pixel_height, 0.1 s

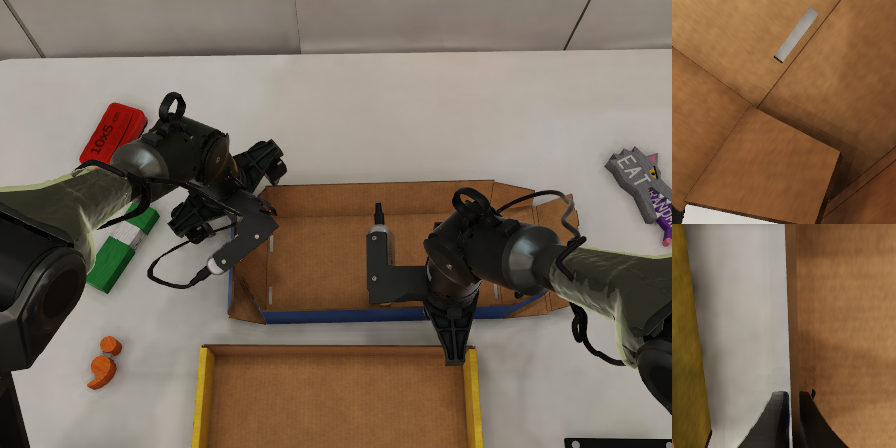R 111 813 237, 2 100 -1, -2 1 100, 3. L -147 822 387, 8 98 19, -77 18 -61, 99. Camera 857, -2 92 40, 100 2 0

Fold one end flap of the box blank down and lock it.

R438311035500502501497 L240219027498500498501
